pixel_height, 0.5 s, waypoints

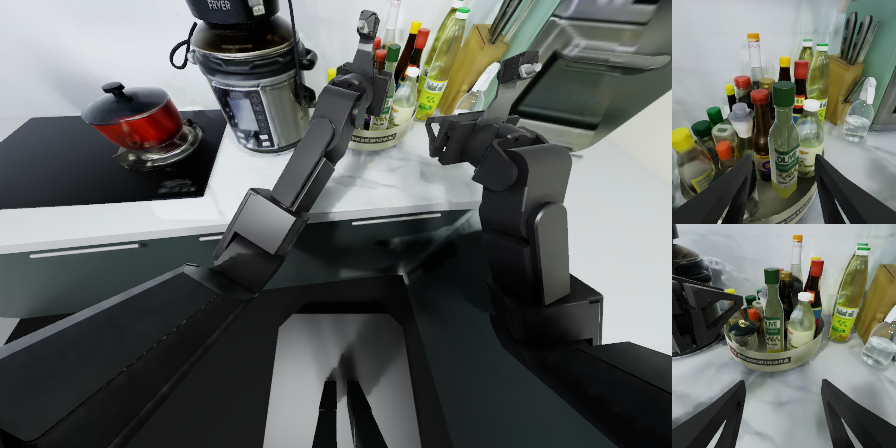R 206 208 343, -20 20 96, 98 0 20, 59. L 86 196 479, 46 10 88, 89 1 -46, 49. Base. Camera 424, 0 87 50, 100 0 0

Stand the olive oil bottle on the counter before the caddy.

R445121217500500500501 L375079228500500500499 B518499500
